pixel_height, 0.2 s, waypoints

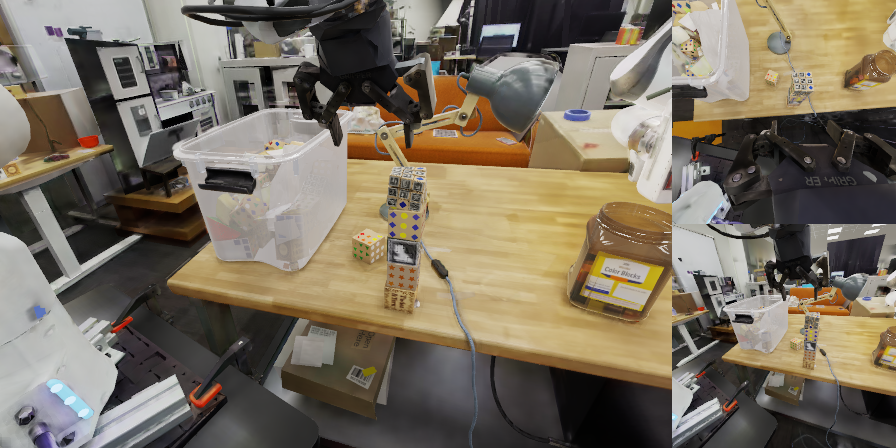R 40 123 418, 19 89 42, 93 -3 -36, 87. Camera 486, -3 49 87, 100 5 0

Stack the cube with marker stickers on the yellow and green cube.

R375141365500498500501
